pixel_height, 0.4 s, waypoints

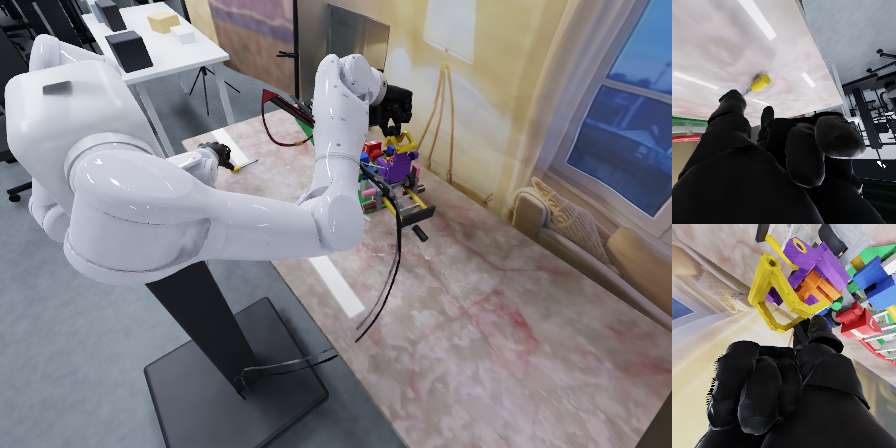R 147 468 743, -3 99 11, -93 2 -38, 9, tips -7 -140 175, -8 -162 177, -18 -134 104, -4 -136 98, 14 -135 95. L -381 707 916, 54 74 40, -49 -10 86, 30, tips 8 133 195, 9 174 183, 1 131 108, 14 131 99, 30 132 94. Camera 773, 0 75 66, 100 0 0

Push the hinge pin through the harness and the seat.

R392131305500500500491t500500500i500499500l500500500 L222165052491488494502t501501500i501499500
